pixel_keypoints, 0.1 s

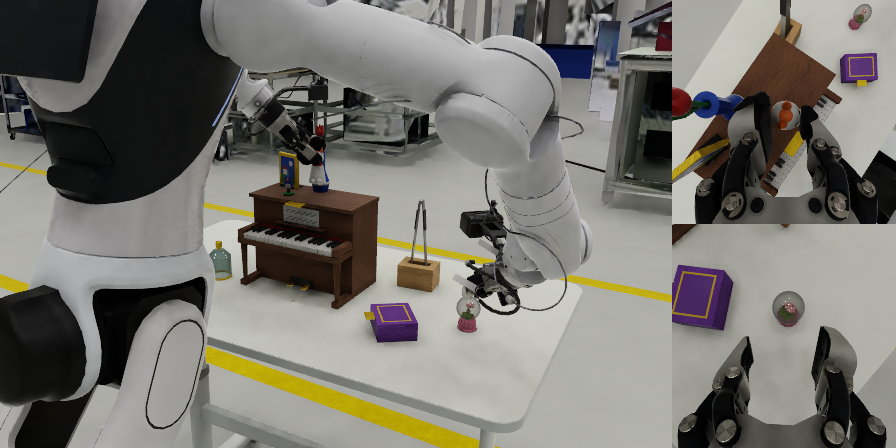R 258 121 1131, -19 39 90, 97 -7 23, 60. L -42 -137 1307, 70 66 27, 7 31 -95, 26. Camera 565, 0 -95 -31

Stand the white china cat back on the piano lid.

R678574500626609500670602501 L437341504479404508479399499
